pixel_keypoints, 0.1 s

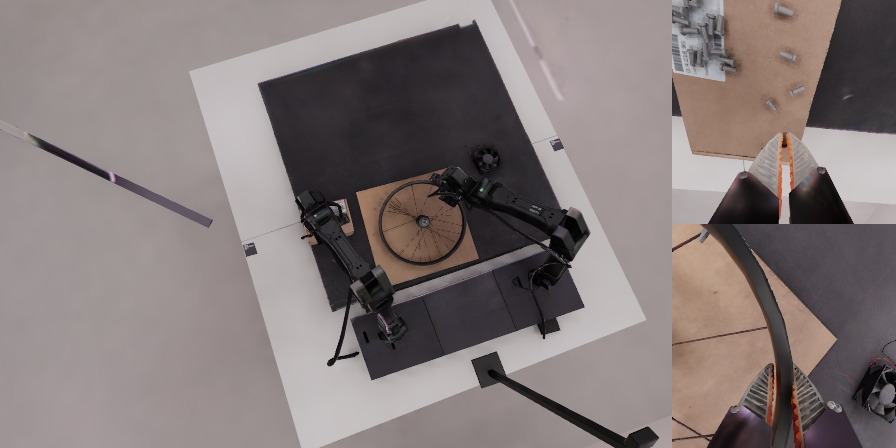R 391 -130 1242, -13 -20 97, 51 -85 -10, 14. L -46 24 1193, 1 16 99, 39 91 -15, 5. Camera 1303, 0 -19 -98

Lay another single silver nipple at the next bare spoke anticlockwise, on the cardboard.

R623452499605450499609442500 L499509451499507459497502455
